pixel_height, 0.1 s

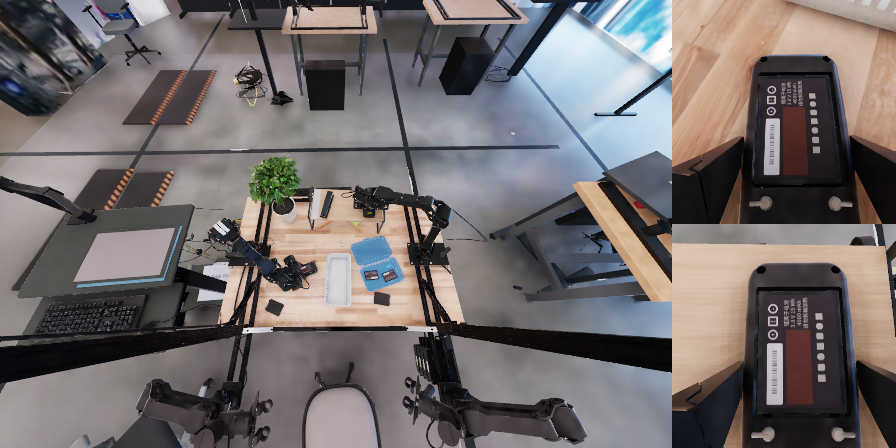R 177 884 549, 4 87 49, 100 -1 -5, 69. L -187 1034 218, 59 77 24, 37 1 -93, 69. Camera 1051, -1 90 44, 100 1 0

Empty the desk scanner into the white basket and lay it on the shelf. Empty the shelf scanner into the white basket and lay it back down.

R369204173499500500486 L303271017500500500486
